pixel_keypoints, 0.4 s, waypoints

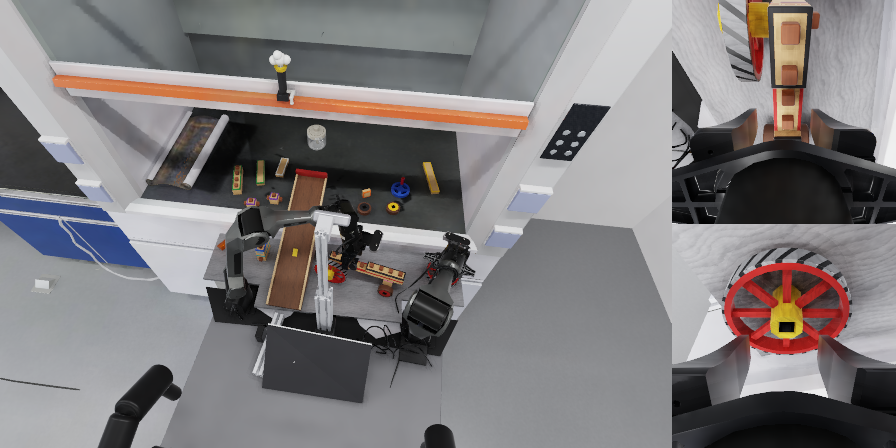R 369 147 1234, 17 27 95, -90 -35 26, 50. L 64 116 1198, 17 65 74, 32 -75 58, 52. Camera 1108, 1 -58 -82

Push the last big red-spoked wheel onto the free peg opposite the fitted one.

R614557509621573507597559509 L514519500523538502516569498
